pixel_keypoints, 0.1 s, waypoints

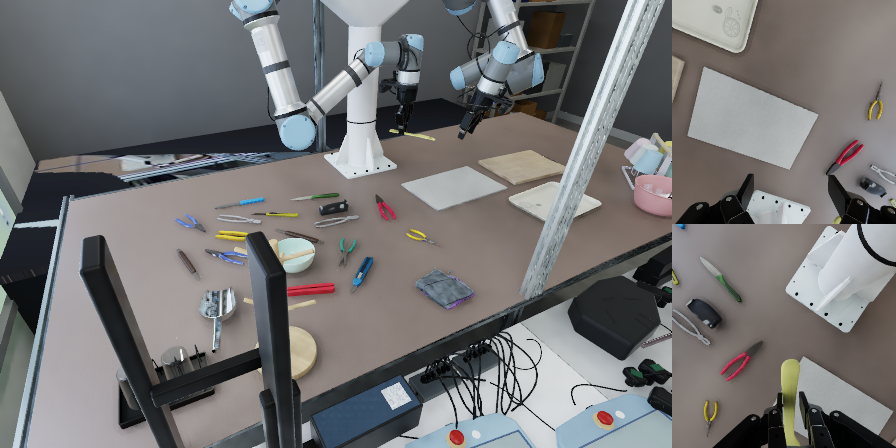R 254 -358 1452, -1 83 56, 49 -49 73, 25. L 473 -323 1400, -22 74 63, -63 39 -67, 88. Camera 789, 0 -83 -56

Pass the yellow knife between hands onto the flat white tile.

R570313500565362506567359494 L616313499595364499607354501
